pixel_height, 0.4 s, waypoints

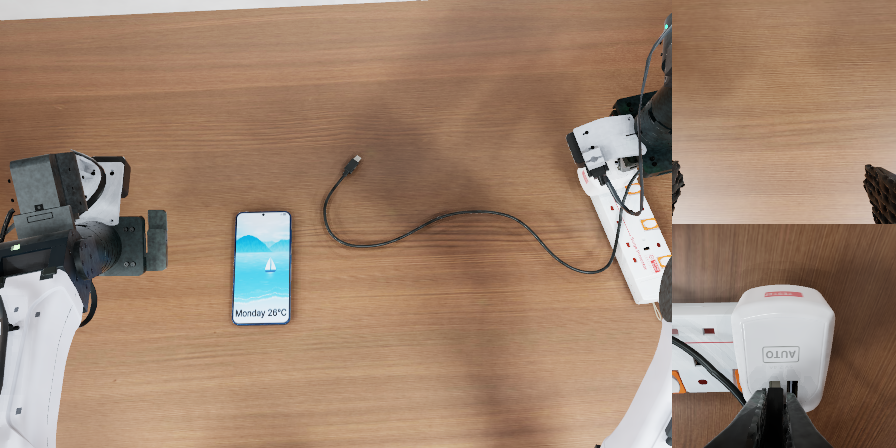R 385 824 402, 1 100 3, -23 -2 97, 7. L -259 792 286, -1 90 44, 100 0 1, 88. Camera 906, 0 93 36, 100 0 0

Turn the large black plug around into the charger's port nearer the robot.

R621173061493500502539 L120236114500500500501
